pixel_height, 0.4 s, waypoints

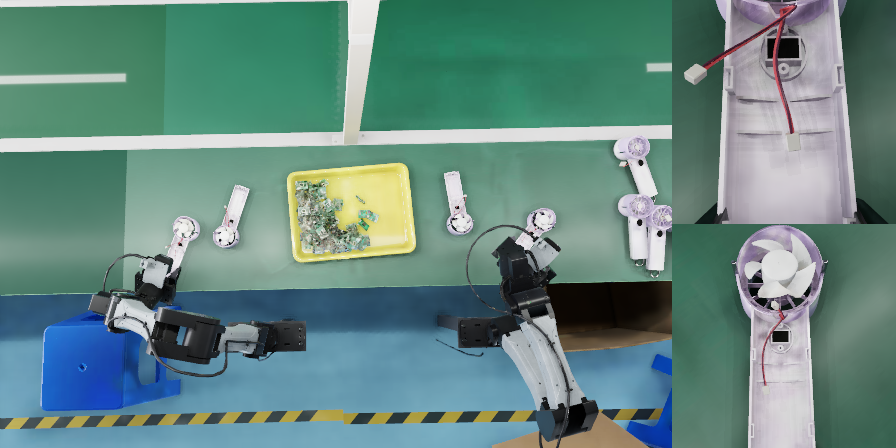R 487 1352 115, 45 71 54, 77 -1 -64, 97. L -432 1428 78, 25 72 65, 94 -1 -34, 40. Camera 1475, 0 99 14, 100 0 0

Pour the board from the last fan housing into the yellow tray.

R527252123500500500501 L173272017501502500490
